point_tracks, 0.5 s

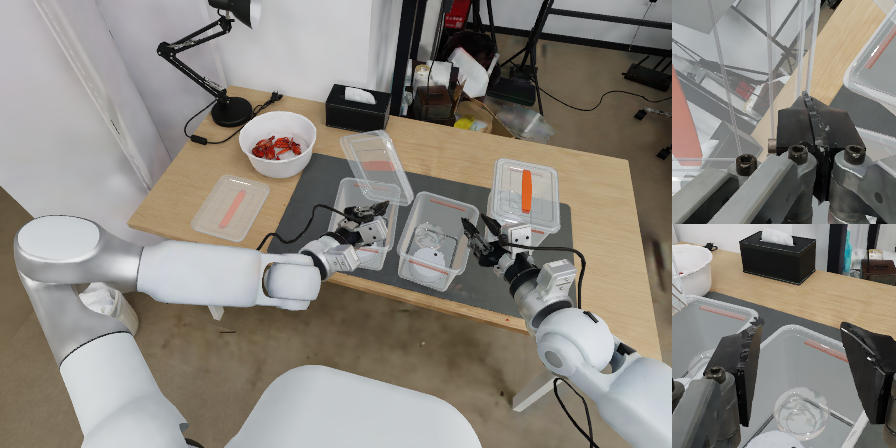R 278 -9 801, -25 -61 75, 97 -19 17, 41. L 111 -47 878, 62 -51 59, 42 86 29, 2. Camera 924, -1 -58 -81
0: (508.3, 260.0, 0.710)
1: (460.1, 222.5, 0.795)
2: (487.8, 216.7, 0.806)
10: (353.8, 231.1, 0.807)
11: (388.2, 207.3, 0.882)
12: (384.3, 198.5, 0.875)

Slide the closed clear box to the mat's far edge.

0: (477.9, 241.7, 0.677)
1: (419.6, 201.9, 0.727)
2: (445.6, 187.2, 0.742)
10: (353.7, 231.0, 0.807)
11: (388.0, 206.8, 0.881)
12: (384.6, 198.9, 0.875)
